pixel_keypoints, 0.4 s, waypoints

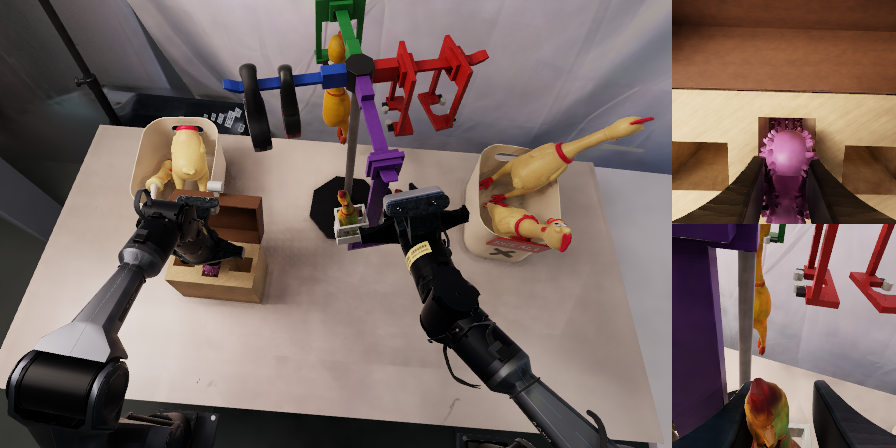R 107 -48 644, -14 -69 71, 98 -20 0, 31. L -255 69 807, -1 34 94, 100 9 -2, 25. Camera 902, 2 -44 -90

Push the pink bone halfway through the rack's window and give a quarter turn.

R612568429564485434595472438 L357524499381551500371549499
